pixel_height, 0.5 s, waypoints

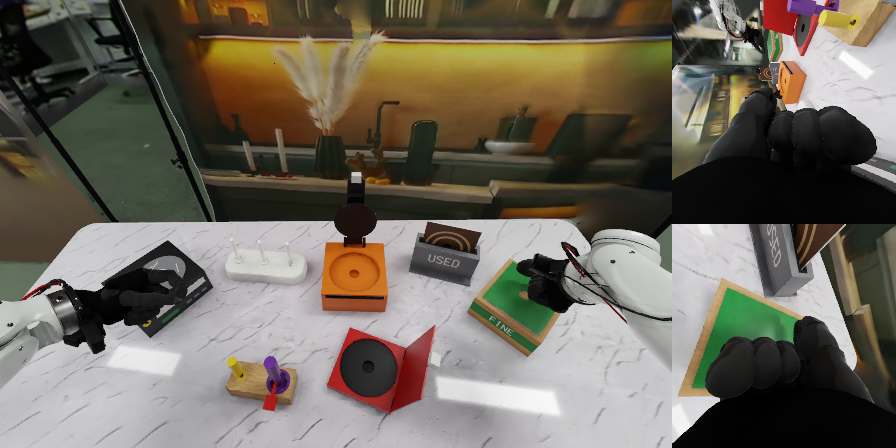R 421 575 439, -7 21 97, -15 -97 20, 0, tips 13 -143 183, 12 -161 186, 10 -130 121, 20 -128 110, 29 -125 98. L -296 475 314, 98 -16 -13, 20 68 70, 0, tips -23 156 175, -29 170 178, -16 137 116, -2 136 108, 9 134 100. Camera 702, -2 71 71, 100 2 0

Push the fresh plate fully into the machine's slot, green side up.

R528268119490513510500 L180290227500500500500t500500500i500500500
